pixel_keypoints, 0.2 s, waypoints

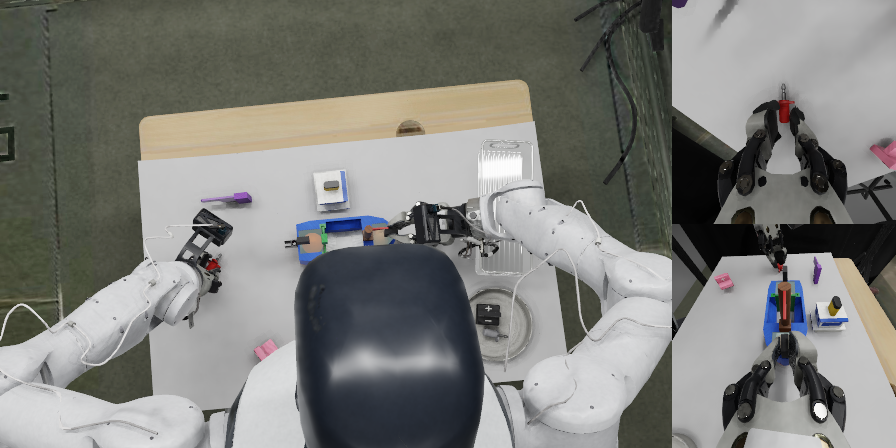R 103 14 1545, -93 15 32, -10 -98 17, 11. L -245 88 1608, 17 -10 98, 85 52 -9, 13. Camera 1625, 0 -16 -99

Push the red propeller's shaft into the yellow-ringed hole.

R618496500556518501555502499 L352581485378570487368562486
